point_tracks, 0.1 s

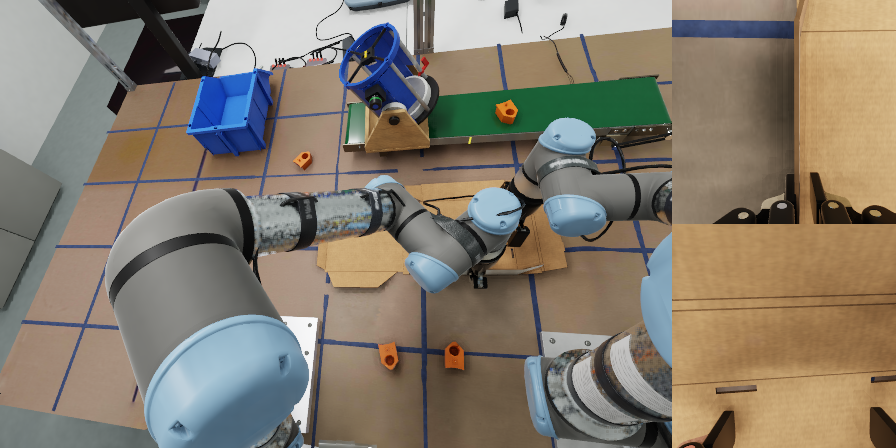R 408 14 853, 3 53 85, -7 85 -53, 88. L 318 106 805, 21 41 89, 5 -91 41, 13. Camera 859, -22 -41 -89
0: (520.3, 201.4, 0.751)
1: (496.2, 211.6, 0.881)
2: (503.8, 248.7, 0.825)
10: (479.9, 251.8, 0.698)
11: (470.6, 262.5, 0.812)
12: (472.1, 276.1, 0.798)

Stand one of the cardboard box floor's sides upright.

0: (520.3, 201.4, 0.751)
1: (496.2, 211.7, 0.881)
2: (503.8, 248.8, 0.825)
10: (480.3, 252.8, 0.697)
11: (471.2, 266.0, 0.807)
12: (472.1, 274.3, 0.799)
